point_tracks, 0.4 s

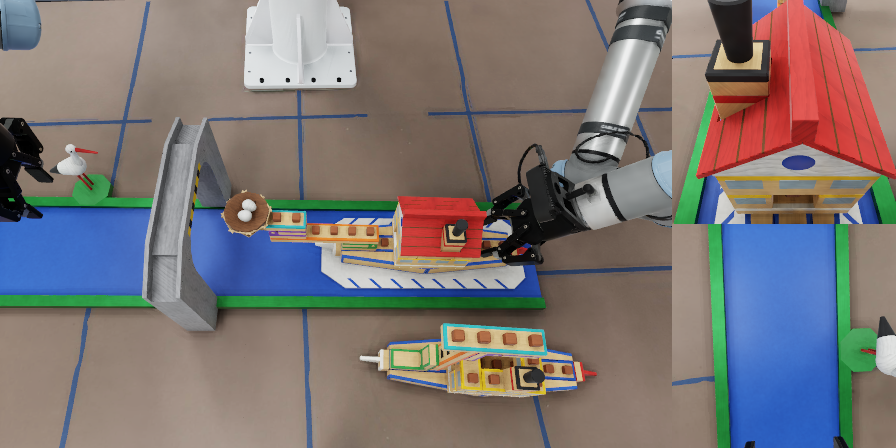R -436 -41 632, -4 42 91, 0 -91 42, 57. L 264 26 783, -66 31 68, 1 -91 42, 58. Camera 791, 5 -42 -91
0: (-20.2, 148.7, 0.523)
1: (30.4, 219.7, 0.616)
2: (45.5, 173.3, 0.648)
10: (547.9, 217.0, 0.701)
11: (479.1, 218.9, 0.799)
12: (484.8, 258.3, 0.767)

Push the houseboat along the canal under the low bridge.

0: (-20.2, 148.8, 0.523)
1: (30.3, 219.8, 0.616)
2: (45.4, 173.2, 0.648)
10: (541.5, 219.1, 0.709)
11: (474.0, 220.5, 0.807)
12: (479.5, 259.8, 0.774)
